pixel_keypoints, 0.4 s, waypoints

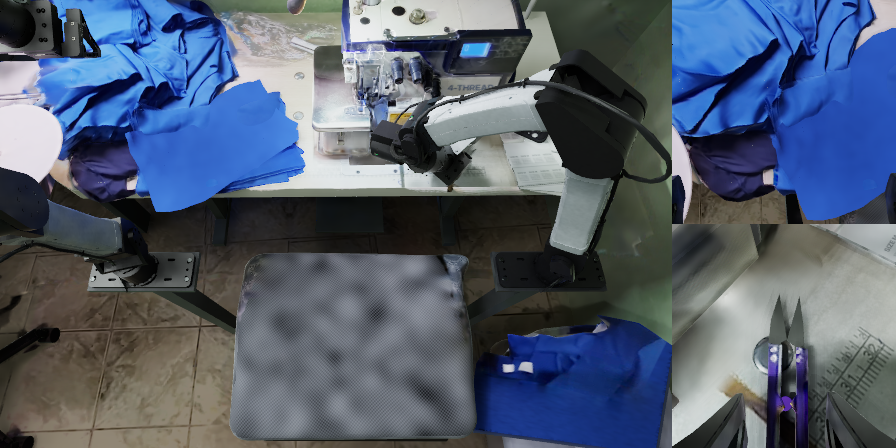R 252 -143 837, 54 -13 83, 65 69 -32, 41. L -431 -272 612, 2 -7 100, 100 -3 -2, 98. Camera 748, -1 -39 -92

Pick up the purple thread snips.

R600402519608389516629416516 L160190500
